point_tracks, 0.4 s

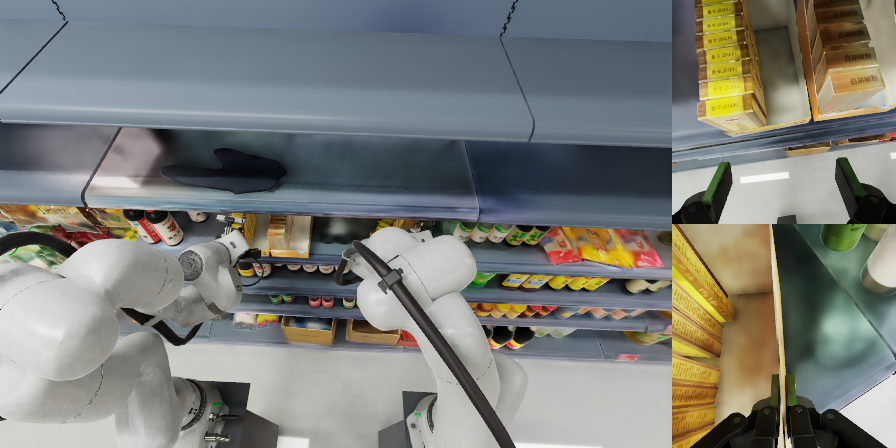R 278 70 1251, 32 -2 95, 86 42 -28, 3. L -303 83 1113, 8 -4 100, 99 13 -7, 86. Camera 1133, 1 -55 -83
0: (408.4, 245.9, 1.137)
1: (409.4, 241.8, 1.254)
2: (415.2, 244.6, 1.248)
10: (228.1, 254.1, 0.993)
11: (258.5, 251.7, 1.109)
12: (227.0, 247.4, 1.117)

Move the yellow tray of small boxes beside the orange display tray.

0: (388.4, 243.0, 1.125)
1: (388.0, 237.2, 1.243)
2: (393.4, 238.9, 1.239)
10: (228.1, 254.1, 0.993)
11: (258.4, 251.7, 1.109)
12: (226.9, 247.4, 1.117)
